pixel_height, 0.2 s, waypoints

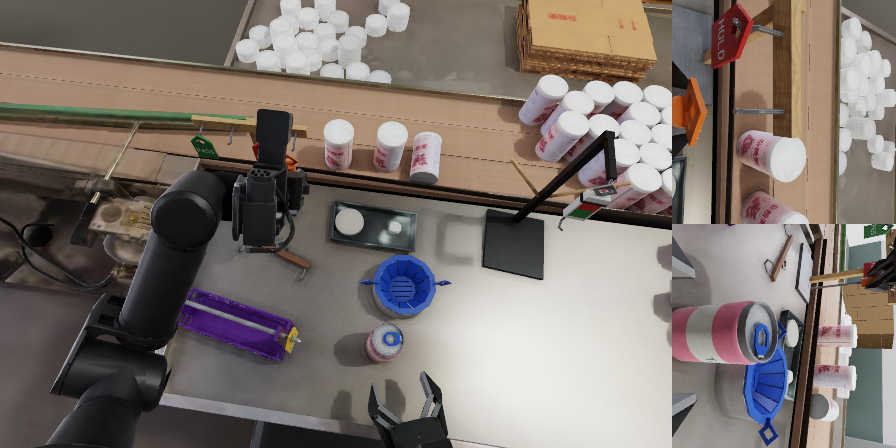R 109 709 30, -19 34 92, 98 0 20, 82. L -83 592 381, 10 71 70, 99 0 -14, 18. Camera 785, 0 90 43, 100 0 0

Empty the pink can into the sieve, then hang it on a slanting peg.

R396376072500499500501 L292176193500500500482
